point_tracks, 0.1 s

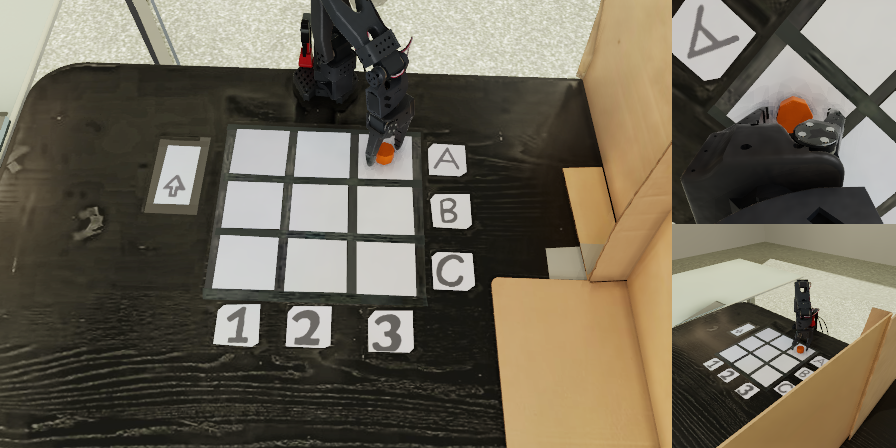R 86 -120 990, 10 63 77, -77 54 -34, 50. Camera 795, 3 -53 -85
0: (387.4, 88.7, 0.898)
1: (406.2, 137.7, 1.002)
2: (373.6, 159.9, 0.978)

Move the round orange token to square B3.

0: (383.2, 90.8, 0.895)
1: (394.8, 145.3, 0.994)
2: (377.0, 156.7, 0.981)
